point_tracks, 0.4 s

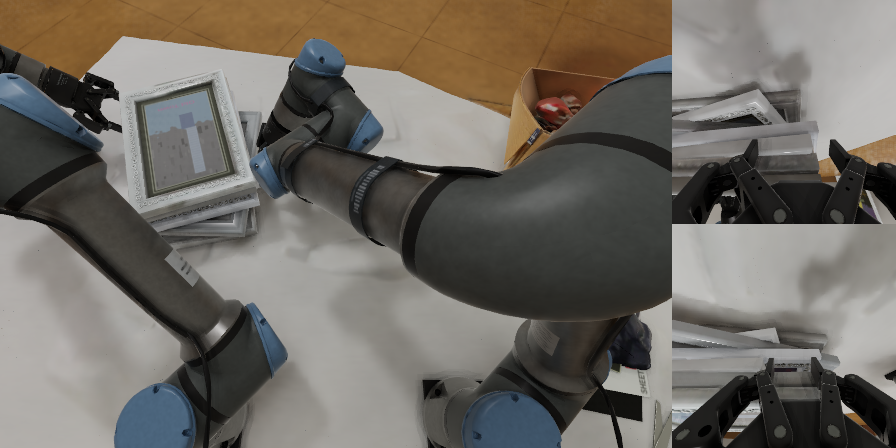R -171 -116 749, -48 50 72, 31 87 -39, 50. L -536 -277 839, 68 24 69, -10 -90 41, 88. Camera 754, 0 -42 -91
0: (280.9, 137.7, 0.663)
1: (258.7, 161.6, 0.763)
2: (265.6, 186.0, 0.736)
10: (70.7, 92.6, 0.756)
11: (131.9, 101.2, 0.861)
12: (125.1, 133.2, 0.816)

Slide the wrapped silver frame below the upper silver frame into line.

0: (286.5, 147.3, 0.683)
1: (263.5, 168.9, 0.783)
2: (269.8, 193.1, 0.755)
10: (75.6, 99.7, 0.780)
11: (134.6, 106.4, 0.884)
12: (129.0, 137.5, 0.839)
